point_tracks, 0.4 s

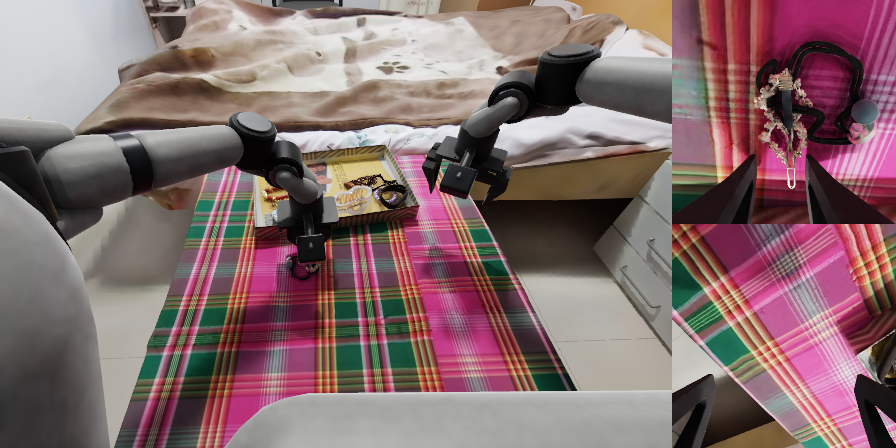R 220 -53 601, 0 71 71, -87 -34 35, 89. L -49 40 632, 0 70 71, -99 9 -9, 30. Base. Camera 489, 0 -70 -71
0: (477.5, 135.4, 0.516)
1: (488.7, 204.5, 0.582)
2: (428.6, 185.7, 0.620)
10: (306.0, 197.4, 0.546)
11: (297.1, 246.5, 0.630)
12: (323.4, 243.9, 0.634)
base: (0.000, 0.000, 0.000)

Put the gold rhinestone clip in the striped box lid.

0: (477.4, 135.3, 0.517)
1: (489.1, 204.6, 0.582)
2: (428.3, 185.6, 0.620)
10: (303.3, 196.8, 0.546)
11: (302.7, 245.5, 0.630)
12: (313.2, 244.3, 0.632)
